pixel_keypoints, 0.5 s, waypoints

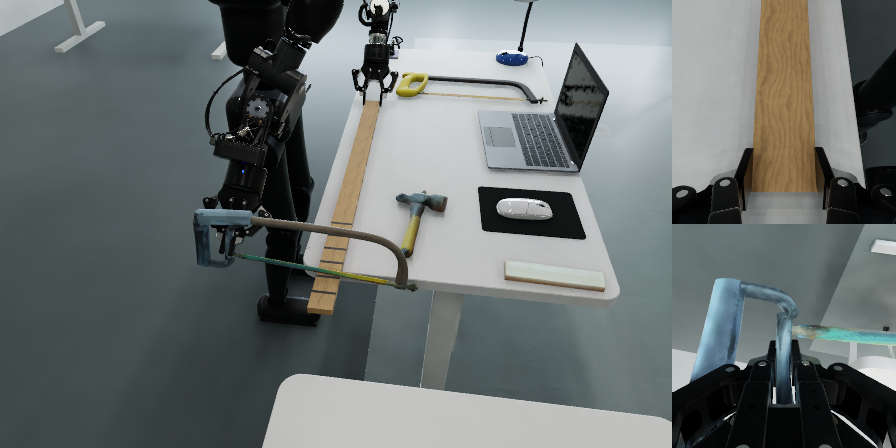R -204 46 966, -24 97 -8, 97 23 -2, 14. L 107 -359 1518, -9 100 3, -99 -10 14, 46. Camera 703, -2 -78 -63

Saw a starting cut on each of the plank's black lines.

R458453484439544482449547482 L539266481531328479538329483
